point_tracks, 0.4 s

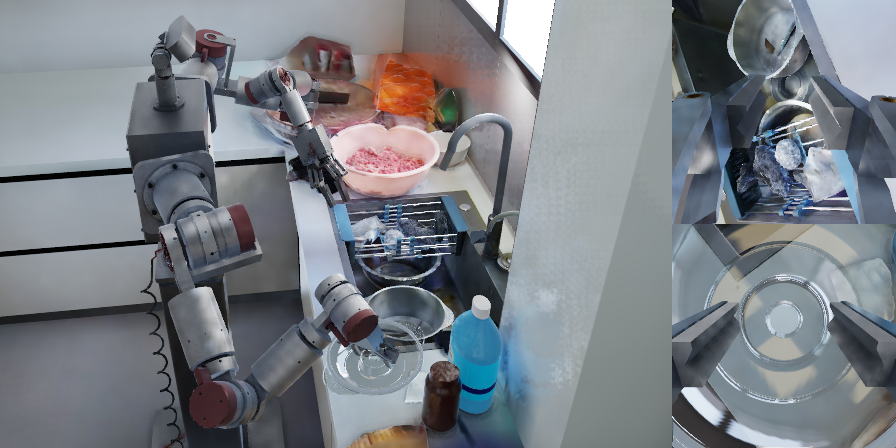R 83 285 1576, 26 49 83, 87 27 -42, 62. L 6 -65 1954, 42 90 14, -80 30 51, 33. Camera 1405, 0 -83 -56
0: (362.1, 336.9, 1.476)
1: (358.2, 350.5, 1.593)
2: (392.2, 363.6, 1.559)
10: (319.0, 158.6, 1.936)
11: (330.4, 202.7, 1.967)
12: (346.3, 196.5, 1.940)

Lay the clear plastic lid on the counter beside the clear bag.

0: (359.2, 357.0, 1.493)
1: (362.3, 372.6, 1.602)
2: (379.2, 379.7, 1.585)
10: (319.0, 158.7, 1.936)
11: (330.1, 202.9, 1.968)
12: (346.5, 196.5, 1.940)
